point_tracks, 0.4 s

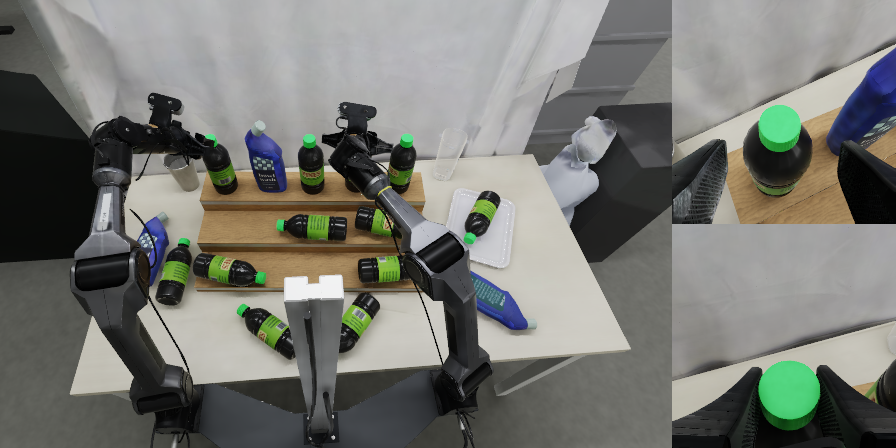R 61 -211 938, 16 -36 92, 98 18 -10, 30. L -325 -196 889, 31 -19 93, 91 35 -23, 63. Camera 976, 0 -56 -83
0: (355.0, 146.8, 0.828)
1: (350.8, 136.6, 0.940)
2: (370.7, 139.9, 0.935)
10: (158.4, 139.1, 0.777)
11: (211.7, 145.4, 0.879)
12: (182.2, 134.9, 0.899)

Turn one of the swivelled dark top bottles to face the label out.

0: (354.4, 145.8, 0.823)
1: (356.2, 134.7, 0.933)
2: (365.3, 136.2, 0.930)
10: (158.3, 139.0, 0.777)
11: (211.5, 145.4, 0.879)
12: (182.2, 134.9, 0.898)
